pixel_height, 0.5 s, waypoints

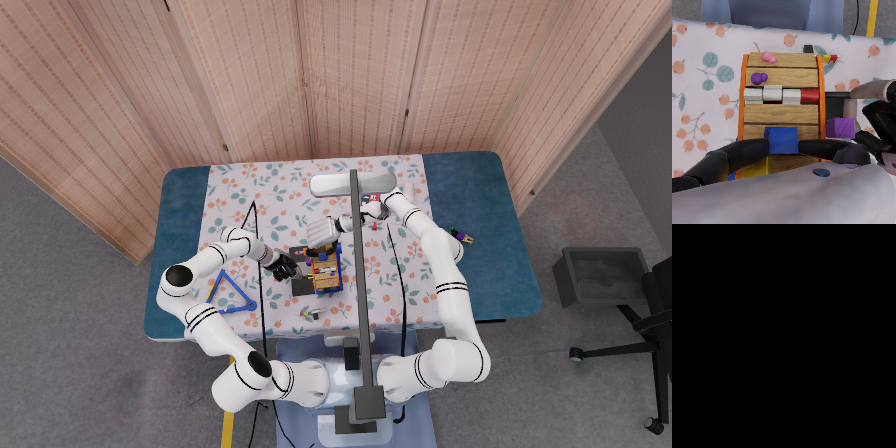R -65 1158 494, 3 93 -35, -99 -2 -14, 22, tips -7 98 118, -21 117 147, -26 82 95, -39 82 75, -56 86 66. L -134 1209 435, 91 25 -33, -5 86 51, 7, tips 12 97 107, 37 114 136, 39 81 90, 54 82 79, 65 87 60. Camera 1359, -2 89 46, 100 2 0

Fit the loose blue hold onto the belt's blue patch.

R324254201500500500478t500500500i500500500 L302278151500500500493t500500501i500500500r500500500
